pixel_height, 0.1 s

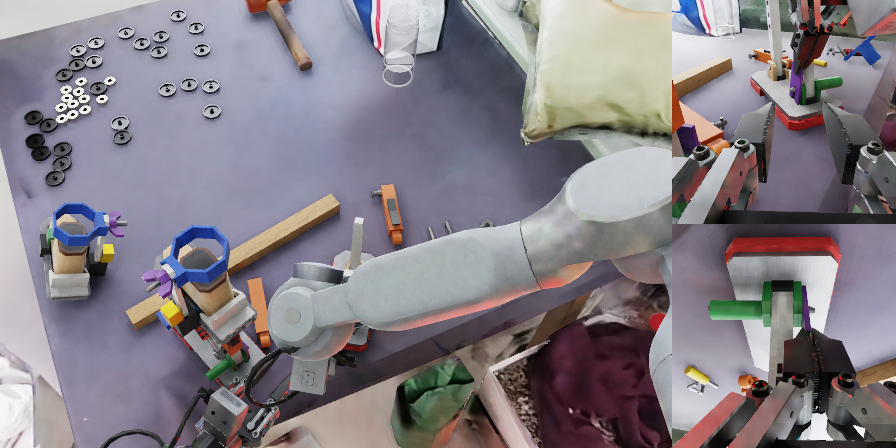R -2 965 469, 8 88 46, -98 0 18, 3. L -77 957 378, 60 9 80, 80 0 -60, 34. Camera 1030, 0 84 55, 100 0 0

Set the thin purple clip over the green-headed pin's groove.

R335313065500499500497 L282367073500500500499
